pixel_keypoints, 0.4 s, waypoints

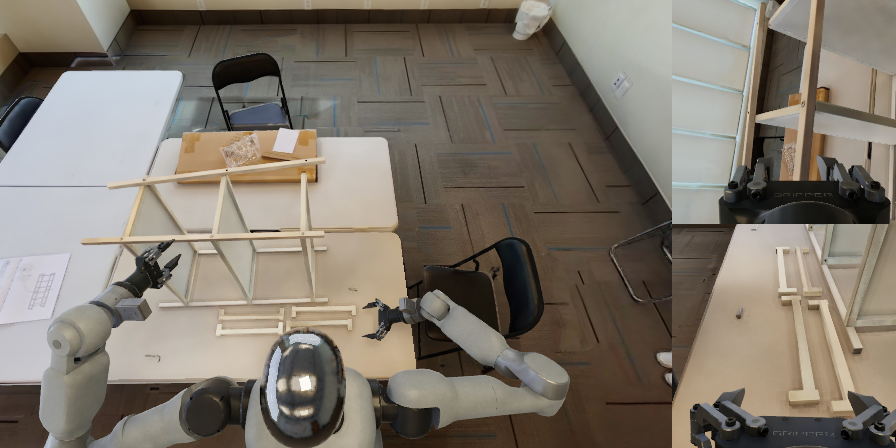R 95 361 1305, -77 32 55, 5 -84 55, 102. L -421 65 934, 24 -50 83, 14 87 48, 46. Camera 1387, 1 -55 -84

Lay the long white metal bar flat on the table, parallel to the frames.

R586635494557665499556621494 L321502520356497521351462532
